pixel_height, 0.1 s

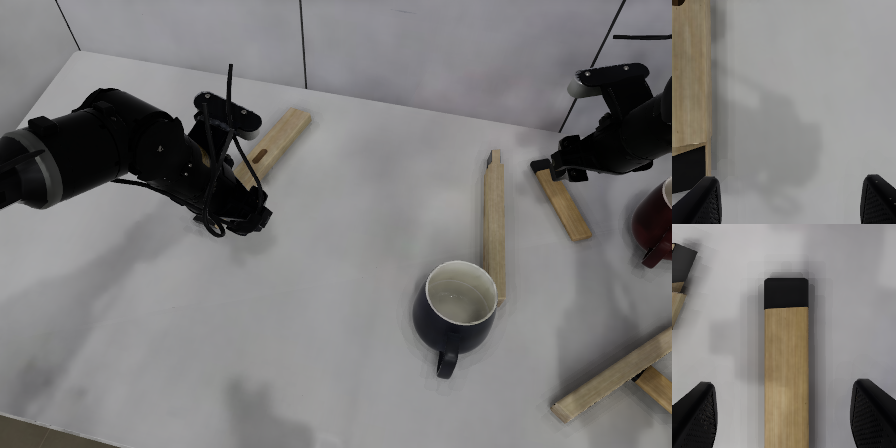R 314 548 452, -12 91 39, 97 3 23, 57. L -118 537 379, 23 92 30, 85 -4 -52, 58. Camera 625, 0 83 55, 100 0 0

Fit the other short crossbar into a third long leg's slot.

R580167077500500500499 L216202083505498499501
